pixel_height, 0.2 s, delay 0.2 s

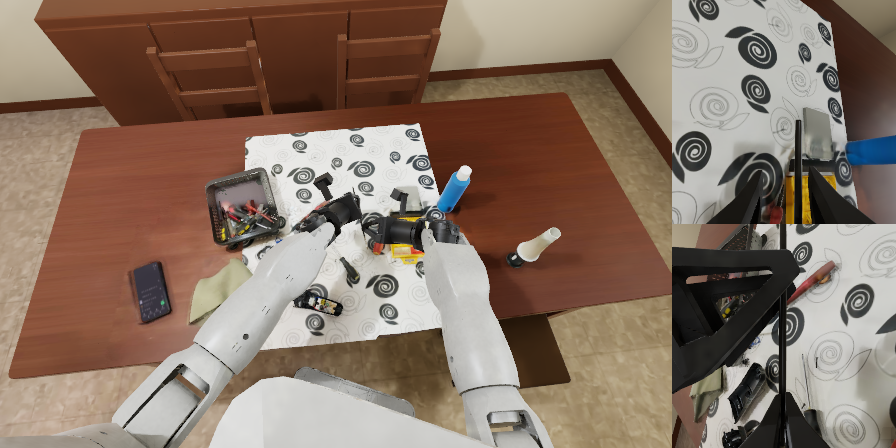R 83 789 384, -76 53 37, 64 71 29, 3. L 49 782 460, 42 56 71, 77 -63 4, 28. Base. Head 17 63. Camera 920, 0 89 45, 100 0 0

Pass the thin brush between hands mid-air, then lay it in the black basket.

R366227132499500500497 L354202140500501499472 B500500500
